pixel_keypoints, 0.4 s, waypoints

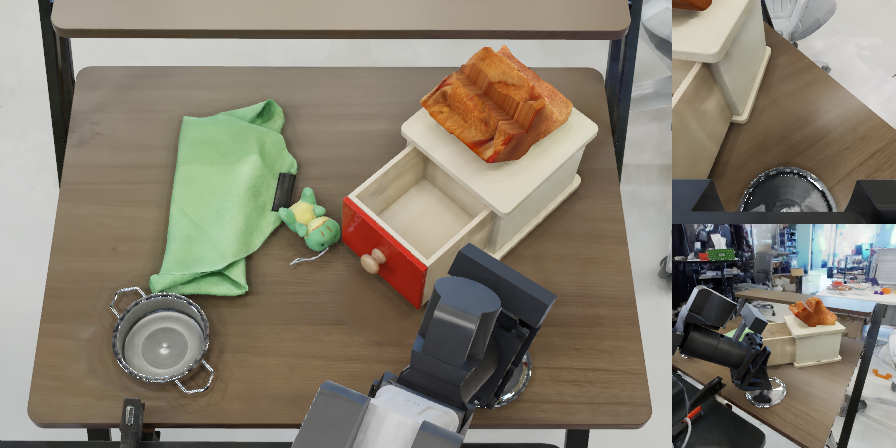R 148 130 1113, 46 -26 85, 81 51 -28, 34. Camera 1056, 0 -50 -87

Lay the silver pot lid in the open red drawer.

R601770506624680506669723506
